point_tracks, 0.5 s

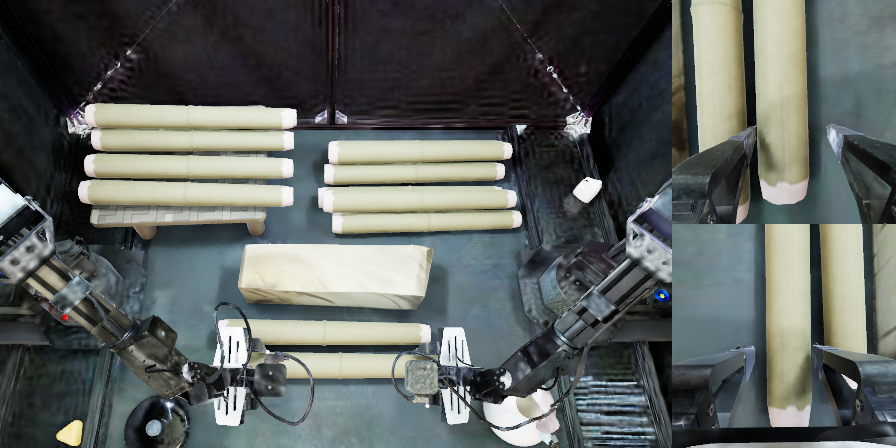R 147 264 893, -51 17 84, 2 -98 21, 48. L -132 261 882, 42 21 88, 0 97 -23, 55. Camera 959, 2 -44 -90
0: (466.1, 375.9, 0.792)
1: (417.8, 389.5, 0.886)
2: (417.2, 350.5, 0.900)
10: (219.6, 374.3, 0.776)
11: (261.1, 392.4, 0.874)
12: (262.7, 348.7, 0.891)

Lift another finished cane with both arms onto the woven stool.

0: (462.1, 372.7, 0.809)
1: (415.2, 386.0, 0.903)
2: (414.8, 348.4, 0.917)
10: (221.9, 370.9, 0.795)
11: (262.0, 388.0, 0.893)
12: (263.1, 345.8, 0.910)
